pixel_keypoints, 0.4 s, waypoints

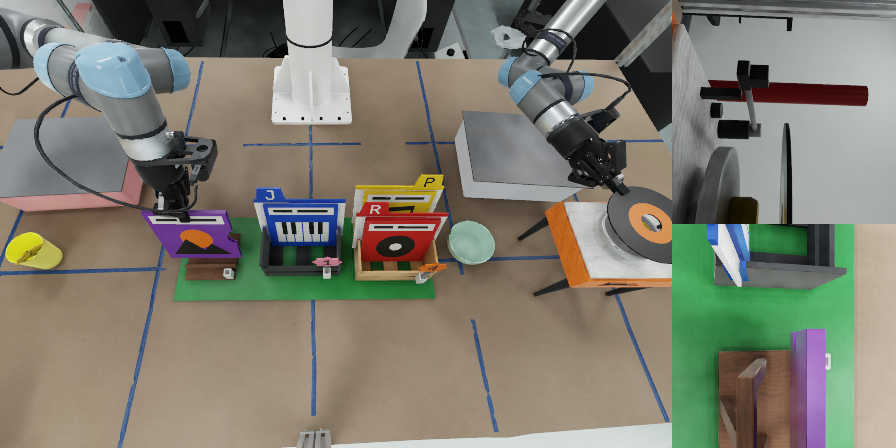R -316 -18 652, -5 64 76, 3 77 -64, 10. L 577 -69 633, 40 84 -37, 4 -42 -91, 4. Camera 801, 4 -42 -91

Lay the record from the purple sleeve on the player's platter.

R331424513353485505350495515 L741387508784448513777455504
